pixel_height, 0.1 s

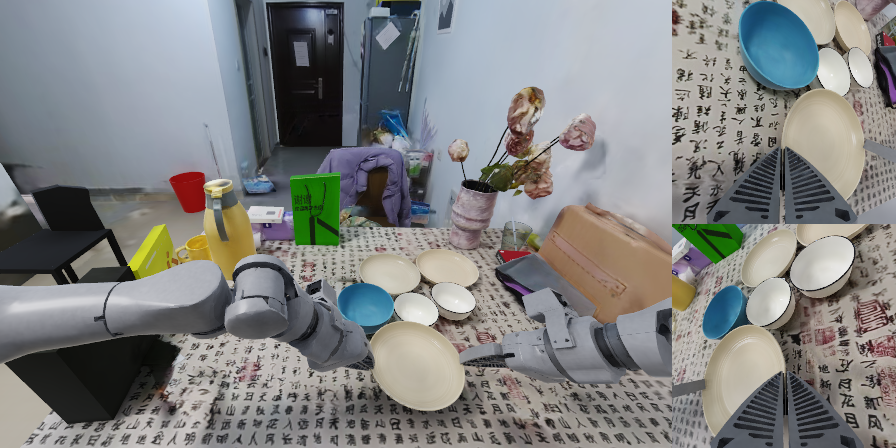R 268 517 337, -44 79 43, 87 49 0, 2. L 65 523 332, 47 84 27, 87 -49 -1, 2. Base. Camera 604, 0 51 86, 100 0 0

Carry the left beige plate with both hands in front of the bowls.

R465370060499500500498 L368375053498500500498 B500500500
